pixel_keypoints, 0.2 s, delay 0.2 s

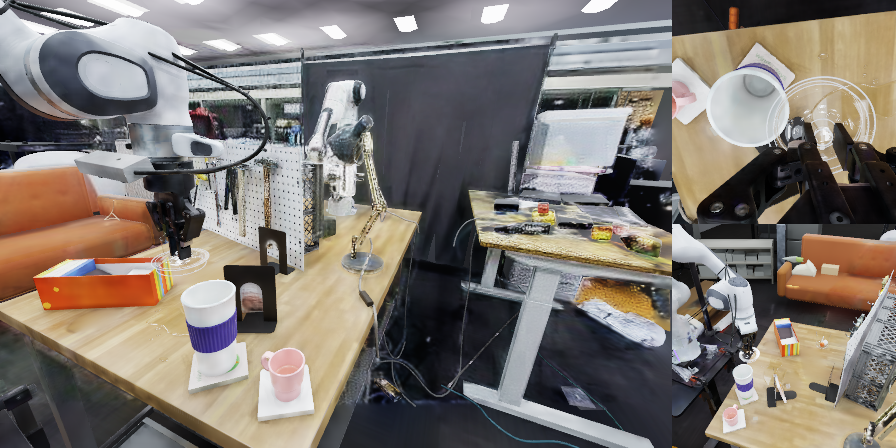R -285 49 503, -5 95 32, -87 -20 46, 22. Camera 444, 3 -95 -31

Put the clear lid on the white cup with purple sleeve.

R357453448371556459363552439
